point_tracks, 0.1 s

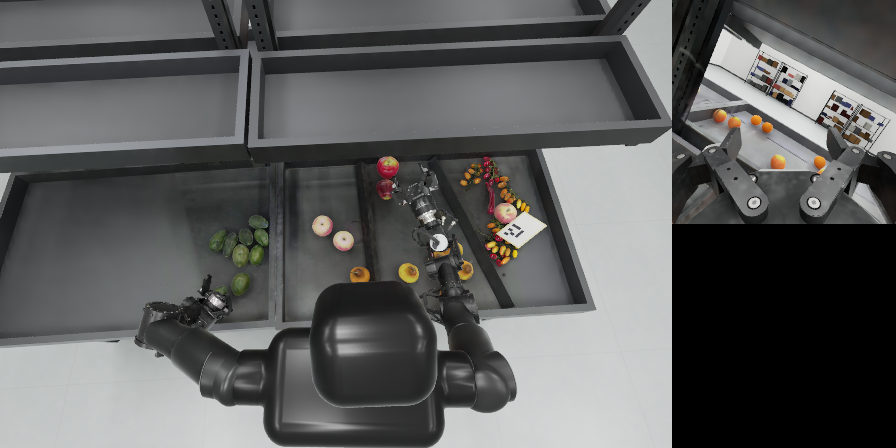R 230 -179 1117, -36 -90 25, 84 -43 -35, 87. L -450 280 1284, -27 9 96, -73 -67 -14, 56. Camera 1333, -1 -38 -92
0: (421.0, 202.0, 1.087)
1: (391.2, 177.5, 1.136)
2: (420.8, 161.8, 1.098)
10: (214.6, 302.1, 1.169)
11: (209.2, 291.5, 1.279)
12: (224.8, 304.6, 1.289)

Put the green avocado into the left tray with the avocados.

10: (215.8, 303.1, 1.176)
11: (209.0, 291.4, 1.285)
12: (227.2, 306.7, 1.297)
